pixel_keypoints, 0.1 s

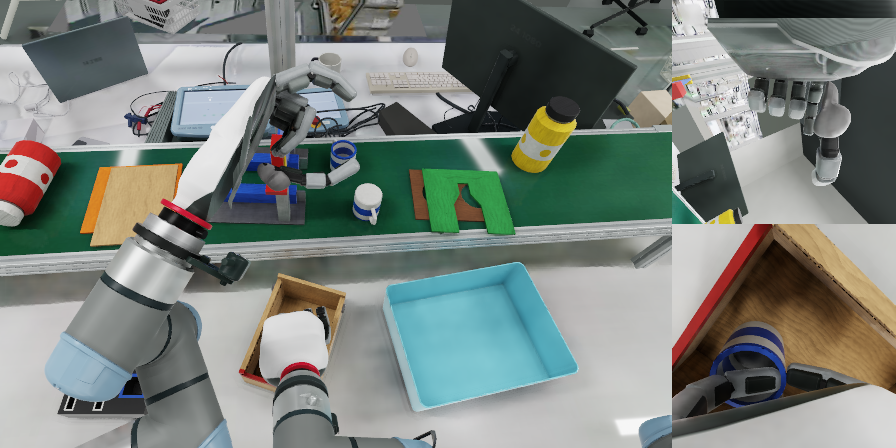R -81 249 759, -5 54 84, -39 -79 48, 3, tips -25 110 199, -22 129 203, -33 93 138, -54 91 136, -77 93 132. L 6 -106 440, 100 -3 8, -3 -100 6, 67, tips 5 85 205, 6 173 204, 21 107 130, 41 110 127, 63 116 119. Camera 825, 5 -56 -83

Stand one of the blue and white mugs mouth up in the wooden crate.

R457664505463705500457679509t500500500i500500500 L398362499504299500507422499t500501500i500499500m500500500
